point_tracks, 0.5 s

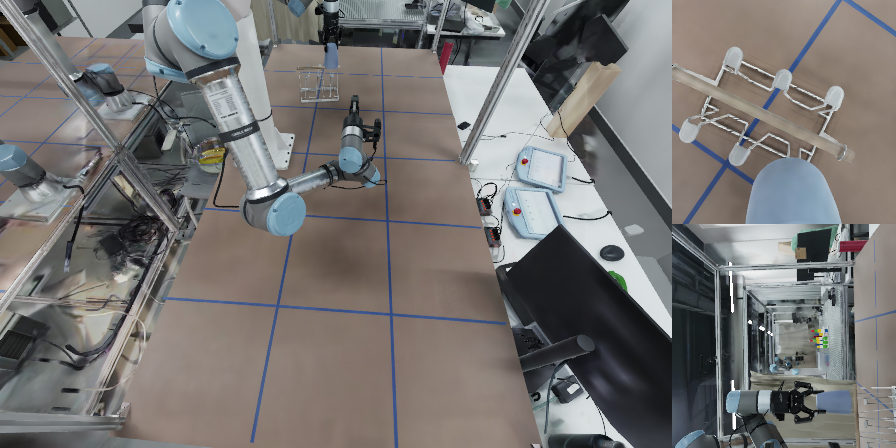R 72 -461 1099, 8 -85 52, 0 52 85, 38. L -24 -916 1510, -1 58 82, 87 -40 29, 61. Camera 1000, 0 -58 -82
0: (353.3, 124.0, 1.037)
1: (355.3, 95.9, 1.074)
2: (354.4, 109.4, 1.124)
10: (331.2, 22.6, 1.412)
11: (338.0, 47.2, 1.522)
12: (324.5, 50.7, 1.498)

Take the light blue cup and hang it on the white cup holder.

0: (353.3, 124.0, 1.037)
1: (355.3, 96.0, 1.074)
2: (354.4, 109.3, 1.123)
10: (331.2, 45.3, 1.491)
11: (334.7, 67.9, 1.595)
12: (328.3, 69.8, 1.583)
